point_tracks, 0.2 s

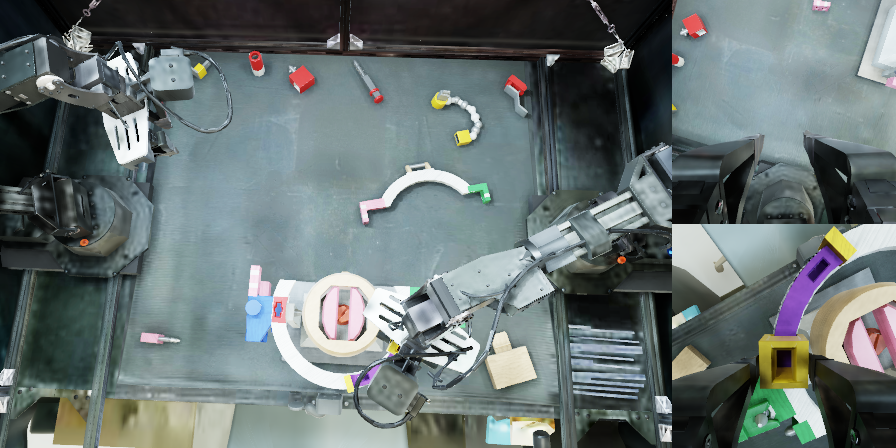R 99 175 751, -11 45 88, -86 -49 14, 34. L -248 -128 768, 32 19 93, 24 93 -28, 32. Camera 1008, 0 -27 -96
0: (426.1, 320.2, 0.644)
1: (420.6, 353.8, 0.747)
2: (388.1, 334.5, 0.754)
10: (110.5, 105.5, 0.657)
11: (171.8, 153.7, 0.761)
12: (166.6, 122.7, 0.775)

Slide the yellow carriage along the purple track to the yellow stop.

0: (425.0, 325.4, 0.642)
1: (407.9, 352.3, 0.746)
2: (396.0, 344.6, 0.749)
10: (110.4, 105.6, 0.657)
11: (171.8, 153.9, 0.761)
12: (166.5, 122.6, 0.775)
